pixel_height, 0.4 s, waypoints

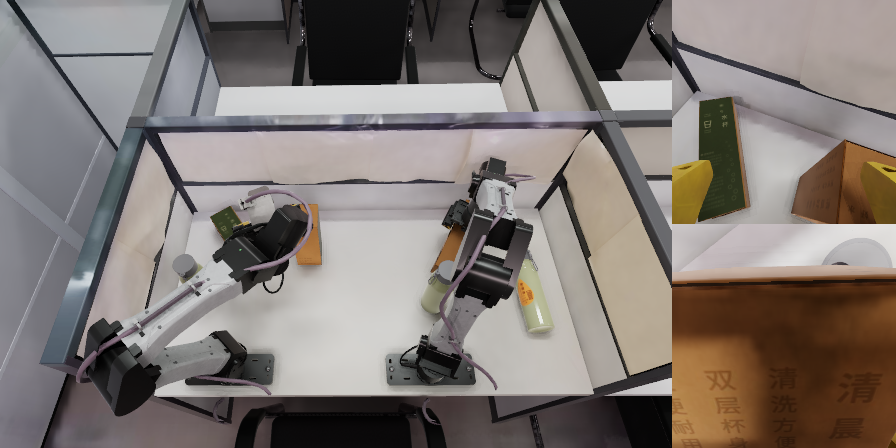R 319 925 525, 1 99 13, 86 6 -50, 66. L -162 762 471, -20 53 83, 94 -13 31, 93. Camera 992, -2 86 51, 100 2 0

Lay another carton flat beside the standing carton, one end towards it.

R452223094506534500496 L253211229475491487501
